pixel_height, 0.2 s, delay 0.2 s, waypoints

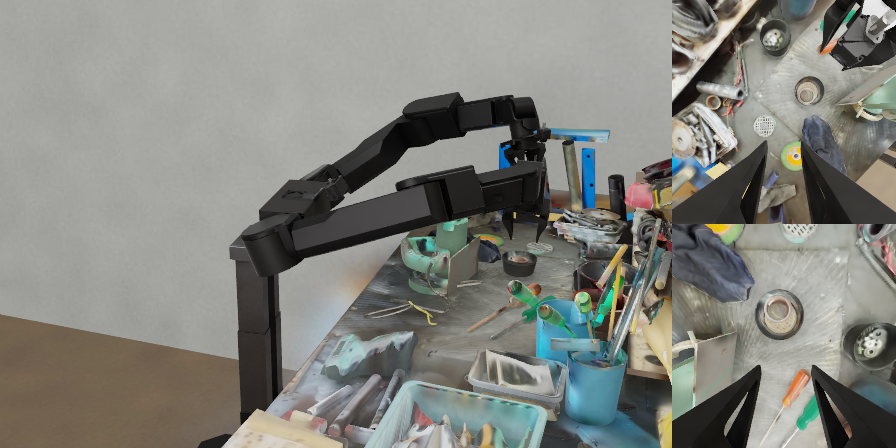R 447 680 1779, 7 97 23, 95 1 -32, 57. L 489 582 1959, 14 92 -36, -93 -1 -36, 38. Base. Camera 800, 0 34 94, 100 0 0

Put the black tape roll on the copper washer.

R525235123500500500499 L528175218501500500500 B500500499
